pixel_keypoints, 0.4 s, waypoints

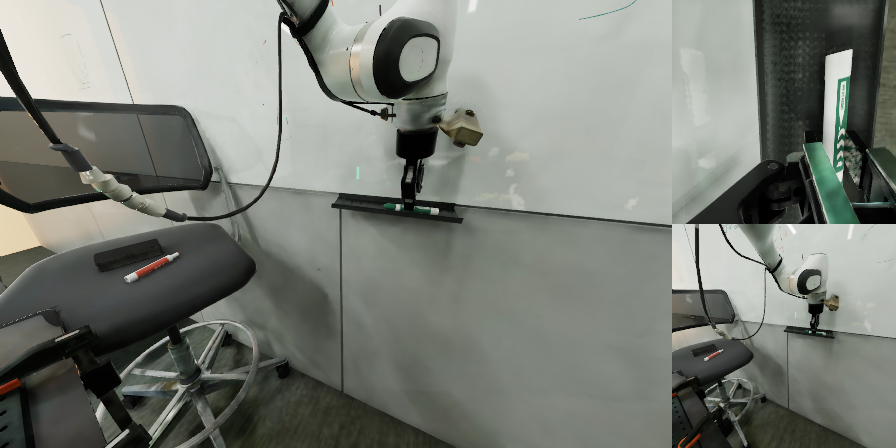R 172 -50 499, 12 80 59, -39 59 -71, 24. Camera 302, -2 -93 -38

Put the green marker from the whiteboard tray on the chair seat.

R577397508575466507572480508
